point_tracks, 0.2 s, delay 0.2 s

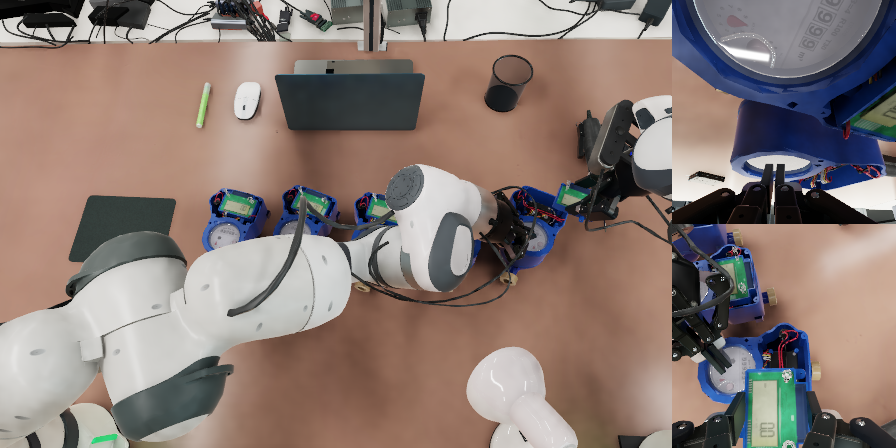R 425 -48 855, -29 26 92, 45 -81 37, 52. L 352 19 900, 74 20 64, -13 -90 43, 4. Camera 957, -5 -43 -90
0: (636.0, 172.9, 0.744)
1: (571.9, 213.4, 0.842)
2: (583.0, 180.9, 0.868)
10: (491.5, 221.1, 0.823)
11: (524.1, 228.5, 0.905)
12: (528.0, 240.4, 0.894)

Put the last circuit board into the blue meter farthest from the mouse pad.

0: (604.3, 172.7, 0.775)
1: (549.0, 202.9, 0.880)
2: (554.0, 188.8, 0.891)
10: (489.3, 223.4, 0.828)
11: (521.3, 231.3, 0.911)
12: (524.9, 242.7, 0.901)
